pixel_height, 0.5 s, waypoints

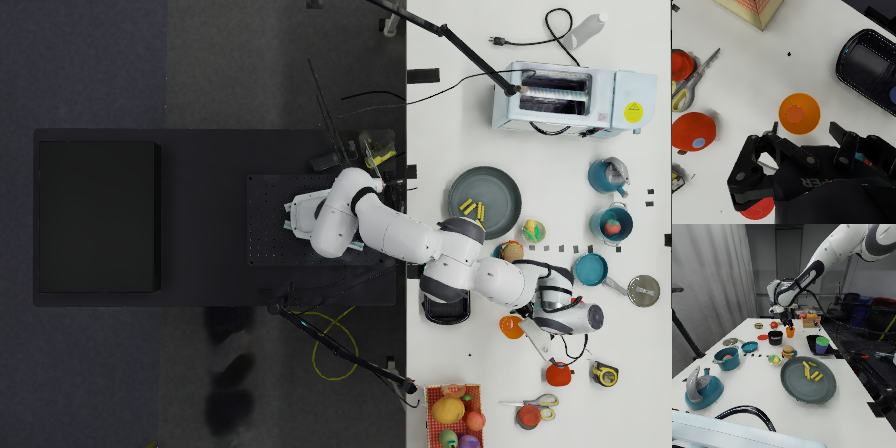R 637 1902 -295, -30 94 -19, -58 -2 82, 88. Camera 1992, 2 100 1, 100 -2 0

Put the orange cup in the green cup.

R511328067499501498500
